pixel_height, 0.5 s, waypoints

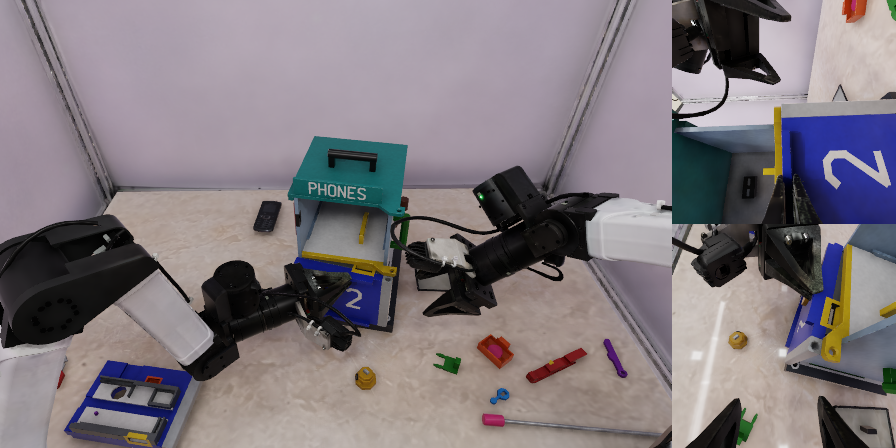R 144 516 444, -69 72 10, -5 -19 98, 59. L 13 527 478, 89 -1 45, 0 100 1, 7. Camera 664, 0 65 76, 100 0 0

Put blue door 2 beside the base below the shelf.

R428293148500500500501 L348278137499488500498
